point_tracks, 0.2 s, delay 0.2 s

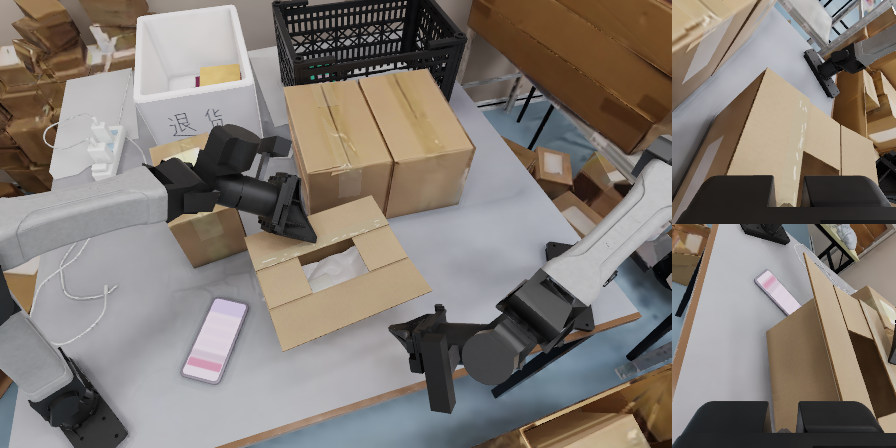R 100 173 653, -85 10 52, -17 -98 -9, 0. L -46 25 694, 84 24 48, 46 13 -88, 0. Camera 766, 0 -58 -81
0: (470.3, 331.5, 0.591)
1: (397.1, 334.2, 0.654)
2: (395.2, 322.6, 0.653)
10: (244.9, 221.9, 0.636)
11: (312.3, 239.3, 0.685)
12: (307.7, 237.4, 0.703)

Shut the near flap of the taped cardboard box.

0: (465.0, 314.9, 0.587)
1: (390.5, 318.7, 0.647)
2: (389.0, 306.8, 0.646)
10: (246.0, 222.4, 0.641)
11: (312.2, 241.0, 0.691)
12: (307.4, 239.2, 0.709)
